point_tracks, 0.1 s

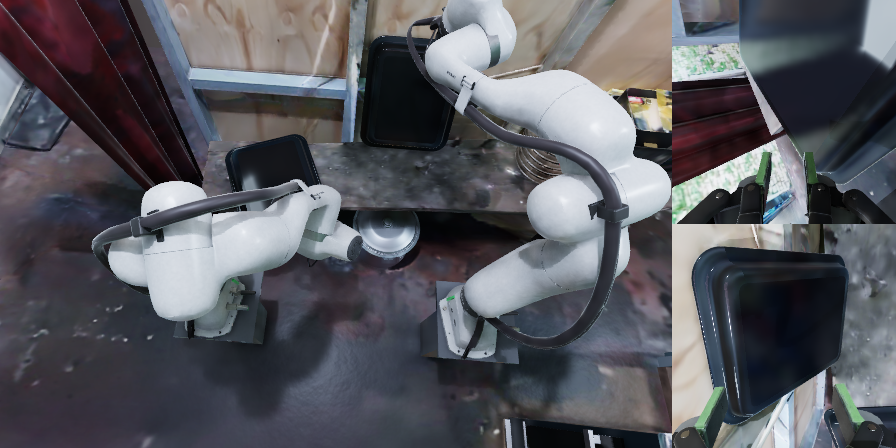R 284 -456 1080, 2 0 100, -8 100 1, 86. L -175 -33 1226, -66 -28 70, 36 70 62, 27. Camera 1220, 2 -41 -91
0: (450.4, 39.0, 0.960)
1: (440.1, 40.4, 1.080)
2: (437.0, 78.4, 1.080)
10: (303.3, 224.3, 1.142)
11: (283.7, 218.9, 1.240)
12: (277.0, 208.2, 1.211)

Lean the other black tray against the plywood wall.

0: (450.4, 38.9, 0.960)
1: (440.2, 40.3, 1.080)
2: (437.0, 78.3, 1.080)
10: (305.1, 243.3, 1.167)
11: (287.8, 229.0, 1.263)
12: (283.3, 219.0, 1.231)
